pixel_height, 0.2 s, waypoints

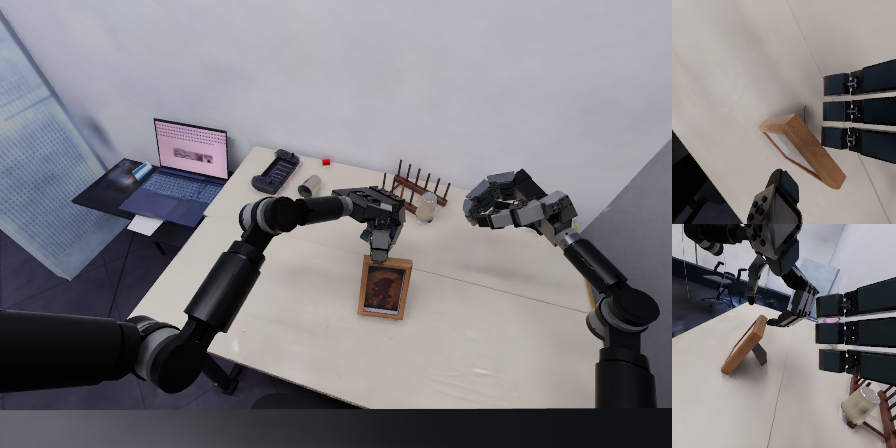R 309 517 472, -86 46 -21, -7 -53 -85, 51, tips -112 -62 133, -114 -119 136, -90 -137 134, -67 -158 127. L 104 622 446, -12 87 -48, 13 49 86, 61, tips -112 60 135, -120 127 137, -97 149 135, -72 166 128. Base. Camera 812, 0 76 65, 100 -1 0

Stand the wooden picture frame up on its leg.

R476216295500500500499t500500500m500500500r500500500 L377251203500500500499t500501500i500500500m500501500r500501500 B500500500
